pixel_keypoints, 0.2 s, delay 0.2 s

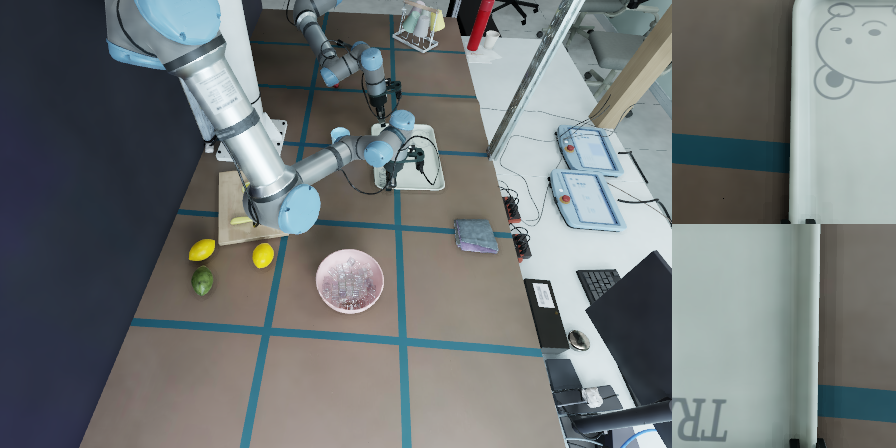R 200 -142 1306, -1 57 82, -3 82 -57, 13. L 207 -443 1513, 26 56 79, -3 82 -57, 13. Camera 1013, 1 -57 -82

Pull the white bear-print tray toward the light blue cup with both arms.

R548406509544437505544442511 L537312506542349508541344503
